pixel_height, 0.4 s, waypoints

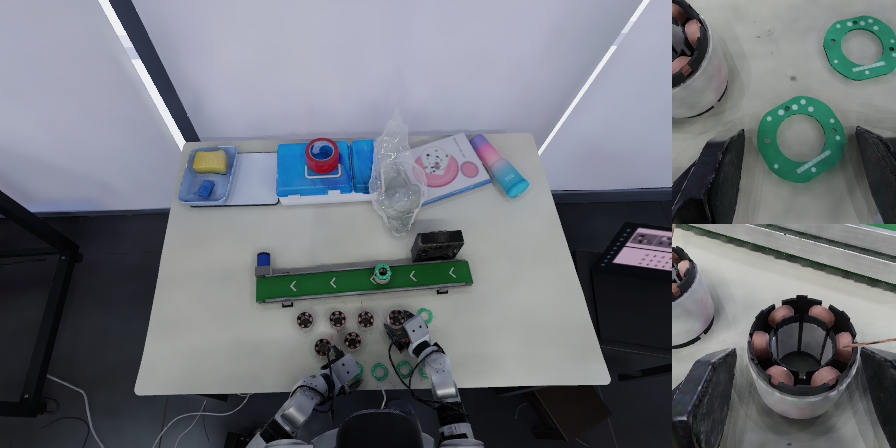R 144 1064 264, -47 43 77, 86 1 52, 60. L 25 1073 138, 62 69 37, 52 -1 -85, 53. Camera 1084, -1 89 46, 100 2 0

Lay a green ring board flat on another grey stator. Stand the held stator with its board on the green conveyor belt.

R397320019500500500473 L352371009499500500478
